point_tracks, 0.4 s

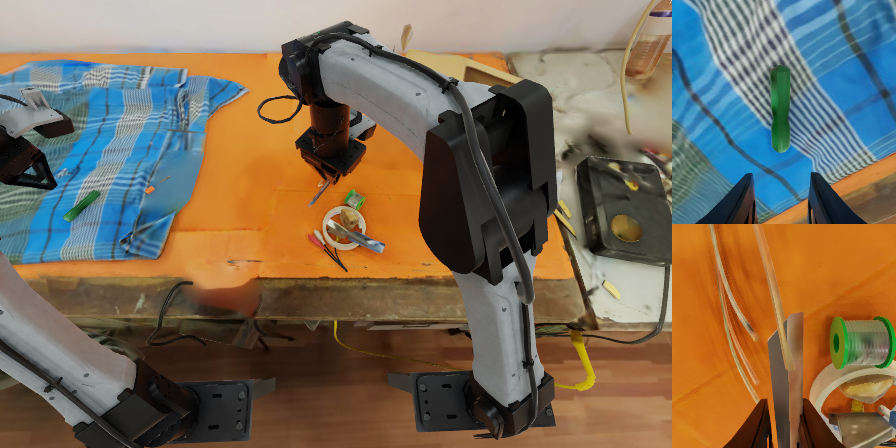R -9 -90 583, 0 44 90, 81 52 -25, 16. L -499 -77 527, -1 42 91, 84 49 -22, 28. Camera 567, 2 -41 -91
0: (330.3, 130.7, 0.475)
1: (323.5, 171.4, 0.587)
2: (338.8, 180.6, 0.578)
10: (-34.2, 128.7, 0.418)
11: (50.8, 184.9, 0.521)
12: (32.9, 172.0, 0.532)

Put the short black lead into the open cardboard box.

0: (332.5, 121.6, 0.452)
1: (327.4, 167.0, 0.563)
2: (336.4, 172.3, 0.558)
10: (-34.1, 128.8, 0.418)
11: (50.9, 185.0, 0.521)
12: (32.8, 171.9, 0.532)
